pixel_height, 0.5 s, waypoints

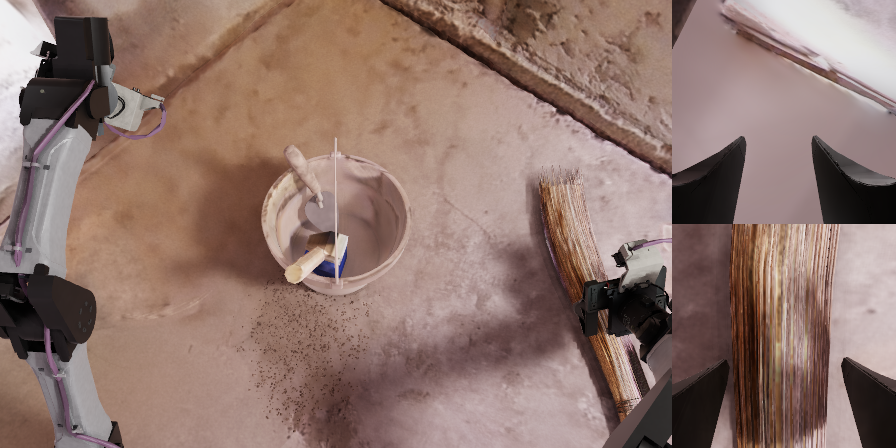R 461 991 355, -17 64 75, 97 -1 22, 86. L -447 697 607, -58 55 60, -32 53 -79, 50. Camera 1039, 0 89 45, 100 0 0

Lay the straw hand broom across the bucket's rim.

R596306028496500503501 L036074343499500499501
